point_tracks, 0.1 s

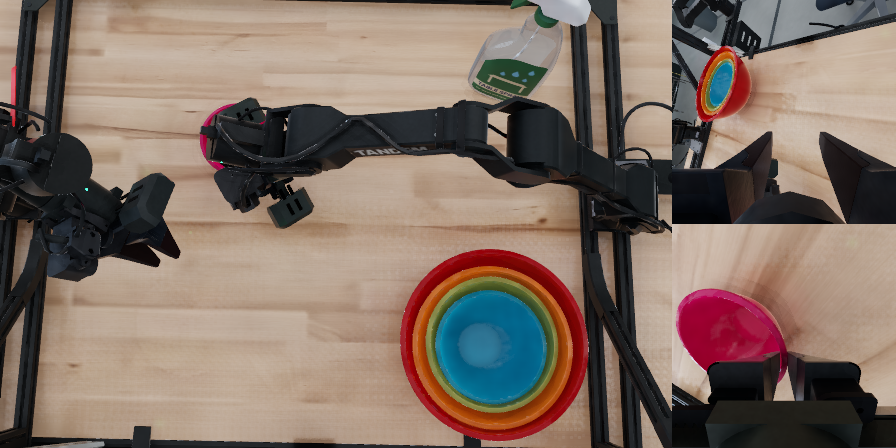R -128 -84 912, -41 4 91, 47 87 17, 7. L -211 36 710, 62 54 57, -77 29 57, 36. Camera 929, 1 -18 -98
0: (278.1, 158.7, 0.802)
1: (249.4, 161.9, 0.909)
2: (257.9, 177.2, 0.914)
10: (74.7, 197.6, 0.642)
11: (147.8, 259.9, 0.726)
12: (175.8, 247.7, 0.694)

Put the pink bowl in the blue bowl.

0: (278.5, 158.6, 0.800)
1: (250.3, 163.8, 0.908)
2: (256.6, 175.3, 0.911)
10: (74.8, 197.4, 0.642)
11: (147.9, 259.8, 0.726)
12: (175.8, 247.7, 0.694)
